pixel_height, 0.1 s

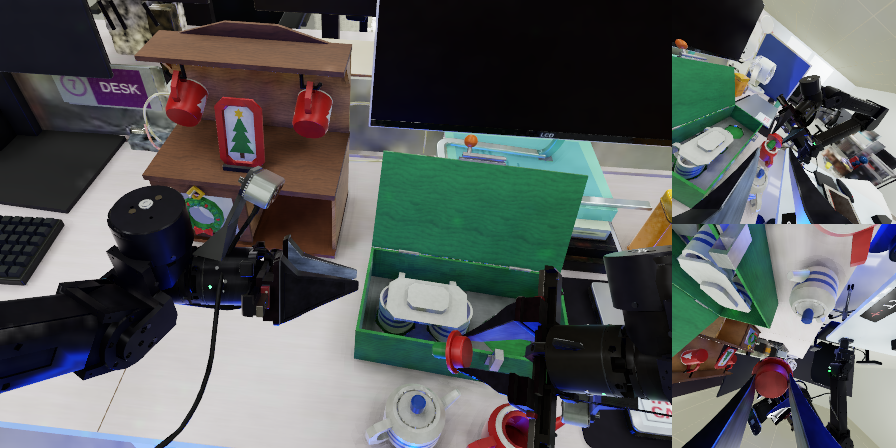R 139 434 230, -68 63 38, -25 28 -93, 32. L 8 368 273, 100 2 -2, 0 -56 -83, 34. Camera 607, 0 72 69, 100 0 0

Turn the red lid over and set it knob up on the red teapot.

R457336192513496522489 L344281238500500500501
